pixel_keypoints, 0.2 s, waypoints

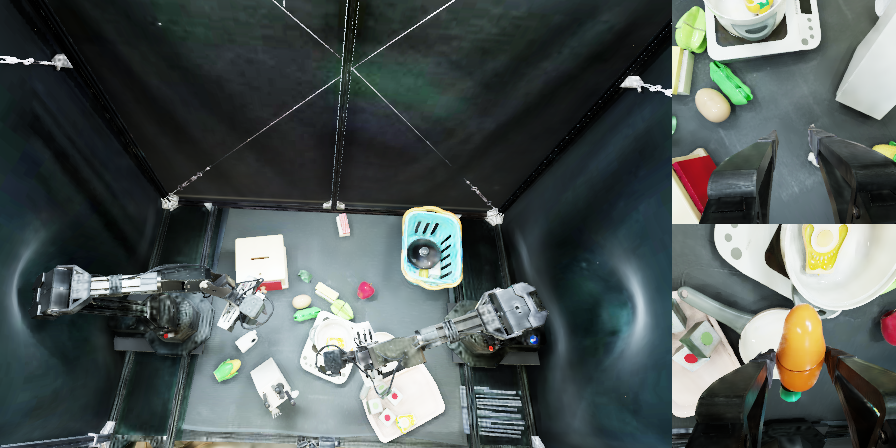R 78 350 1046, -8 28 96, -18 -95 26, 36. L -209 262 1064, 52 60 61, -45 80 -40, 24. Camera 1236, 5 -44 -90

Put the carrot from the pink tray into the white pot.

R519677506516690506514664504 L397609500421652498431627502
